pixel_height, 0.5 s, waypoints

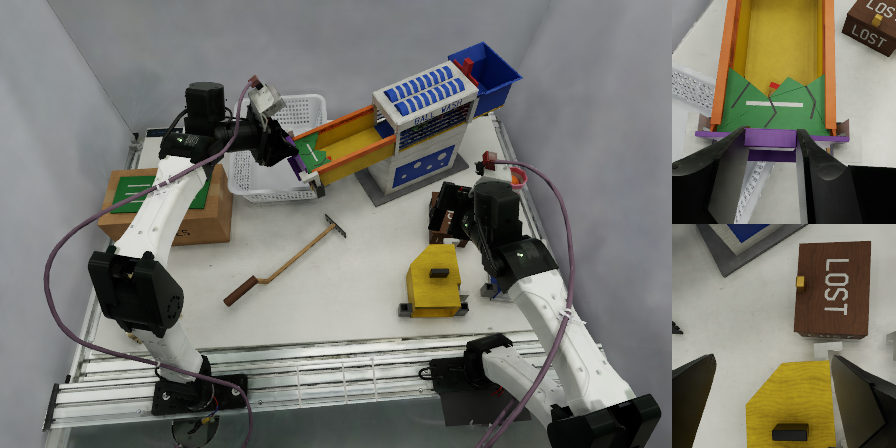R 241 716 445, -6 54 84, 98 20 -5, 84. L -105 634 576, 83 33 44, 46 3 -89, 34. Camera 932, -1 86 51, 100 1 0

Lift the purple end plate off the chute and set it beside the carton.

R453215216 L288137327506503498496
